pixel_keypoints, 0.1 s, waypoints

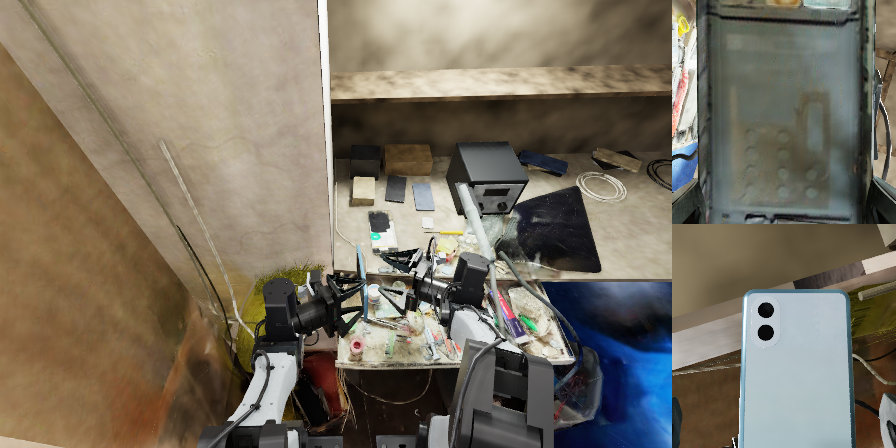R 112 112 752, -86 -27 43, 2 83 56, 98. L 50 155 709, 90 -25 37, -2 -85 -53, 77. Camera 802, -2 -64 -77

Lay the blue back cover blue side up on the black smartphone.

R601603500550545498547603499 L471638492524585491523629488
